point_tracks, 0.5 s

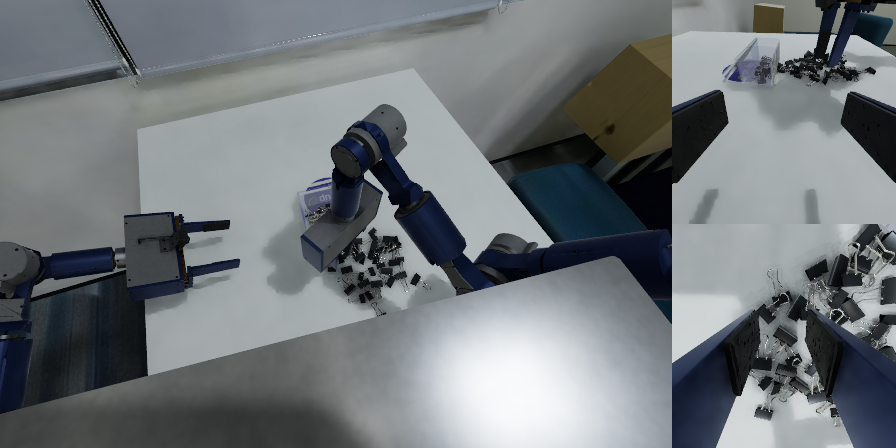R 6 65 664, -4 48 87, 67 -64 38, 34. L -218 40 644, 87 -11 48, 36 80 -49, 86. Base. Head -14 58. Camera 655, 0 -52 -85
0: (341.9, 228.2, 0.559)
1: (330.0, 264.4, 0.654)
2: (347.1, 246.8, 0.674)
10: (160.1, 252.8, 0.587)
11: (233.1, 266.6, 0.618)
12: (222.8, 223.0, 0.670)
base: (0.000, 0.000, 0.000)
head: (-0.245, 1.012)

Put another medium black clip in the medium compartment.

0: (346.3, 240.9, 0.554)
1: (335.4, 277.4, 0.647)
2: (350.8, 257.4, 0.670)
10: (160.1, 252.9, 0.587)
11: (233.1, 266.6, 0.619)
12: (222.7, 223.1, 0.670)
head: (-0.244, 1.010)
